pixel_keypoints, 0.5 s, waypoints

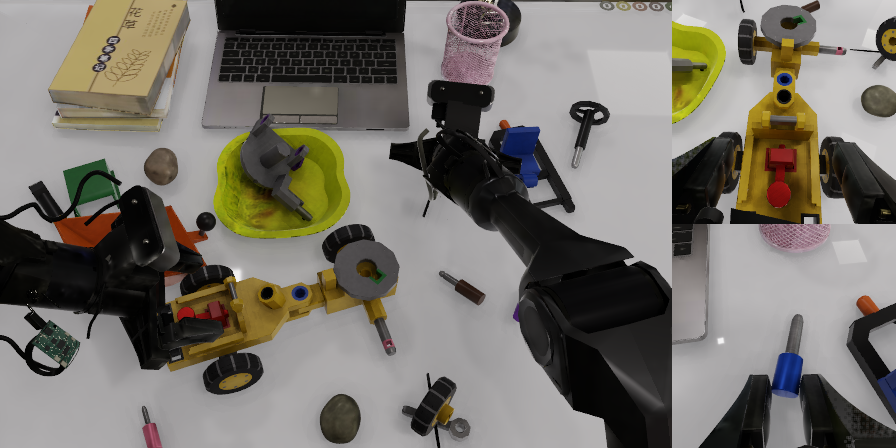R 156 -94 919, 12 -17 98, 99 13 -10, 18. L -139 72 689, 67 19 71, 34 78 -53, 64. Camera 726, 0 -56 -83

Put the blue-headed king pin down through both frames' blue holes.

R621388476607374477622377480 L252583500372657502354559498
